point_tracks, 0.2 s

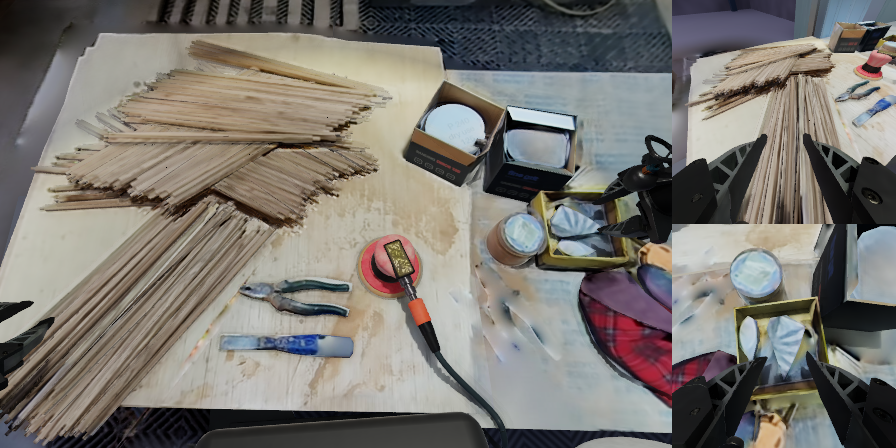R 462 -15 766, -30 29 91, 18 -92 36, 55. L -439 130 640, 40 -35 85, 85 48 -21, 50. Camera 789, 0 -39 -92
0: (669.1, 190.6, 0.658)
1: (601.7, 235.4, 0.753)
2: (600.0, 196.5, 0.780)
10: (-61.5, 364.0, 0.538)
11: (52.0, 325.8, 0.633)
12: (17.8, 300.7, 0.647)

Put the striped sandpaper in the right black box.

0: (654.7, 196.4, 0.679)
1: (590.9, 238.7, 0.775)
2: (589.4, 202.0, 0.801)
10: (-61.6, 363.8, 0.538)
11: (52.0, 325.9, 0.633)
12: (17.6, 300.6, 0.647)
